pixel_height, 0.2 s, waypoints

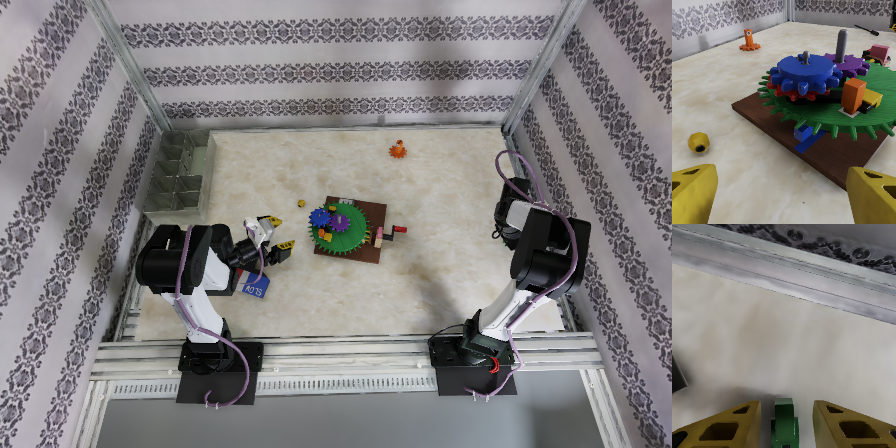R 502 928 490, 51 85 15, 29 0 -96, 25. L -144 871 474, 82 18 55, 55 3 -83, 65. Camera 957, -1 87 50, 100 1 0

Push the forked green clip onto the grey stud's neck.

R513239016496497505499 L285233086500500500499
